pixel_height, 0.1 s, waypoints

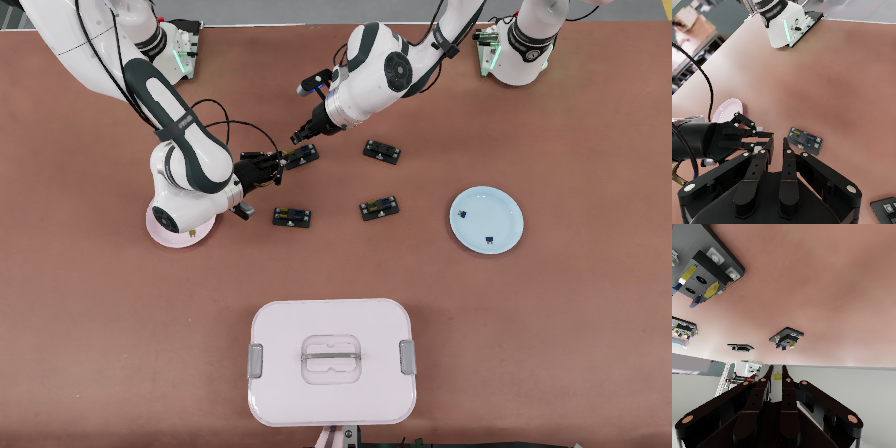R -163 940 527, 55 51 66, -80 11 59, 16. L -113 886 553, -60 79 12, 62 37 70, 18. Camera 1034, -2 94 35, 100 2 0

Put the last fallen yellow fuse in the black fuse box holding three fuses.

R290153111514508499484 L299137148500500499499
